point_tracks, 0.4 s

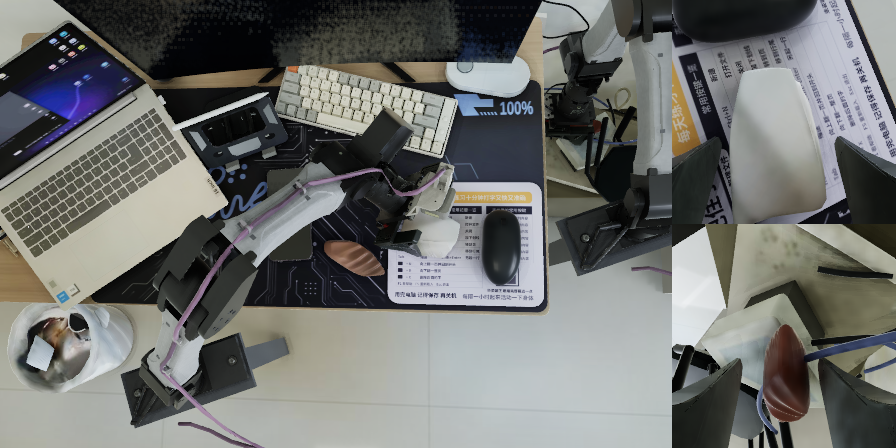R 532 -208 1268, 6 40 92, 4 -92 39, 56. L 150 7 943, 79 49 36, -40 86 -31, 86. Camera 1724, -12 -14 -98
0: (593.3, 98.7, 1.158)
1: (576.3, 145.6, 1.253)
2: (572.0, 116.4, 1.283)
10: (371.0, 191.2, 0.900)
11: (415.3, 256.5, 0.926)
12: (437.3, 201.4, 0.960)

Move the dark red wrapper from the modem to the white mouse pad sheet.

0: (593.2, 99.6, 1.165)
1: (576.8, 145.9, 1.260)
2: (572.5, 116.8, 1.290)
10: (370.1, 193.8, 0.908)
11: (413.7, 258.4, 0.935)
12: (434.8, 203.9, 0.970)
